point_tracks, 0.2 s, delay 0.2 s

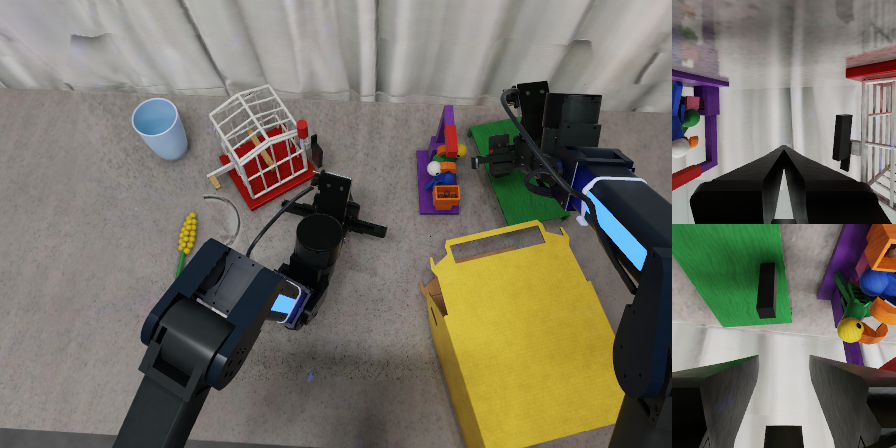R 277 -119 832, -6 -26 96, -99 11 -3, 37. L 17 -63 884, 28 -74 62, -96 -26 12, 0. Camera 873, -2 -39 -92
0: (544.7, 159.5, 0.716)
1: (529.2, 146.4, 0.833)
2: (493.6, 150.4, 0.831)
10: (325.2, 240.3, 0.810)
11: (340.4, 184.8, 0.885)
12: (351.9, 187.8, 0.882)

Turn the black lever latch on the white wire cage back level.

0: (554.7, 168.7, 0.754)
1: (532.5, 151.8, 0.870)
2: (499.4, 159.4, 0.866)
10: (322.5, 238.9, 0.817)
11: (326.5, 183.1, 0.894)
12: (338.2, 184.4, 0.892)
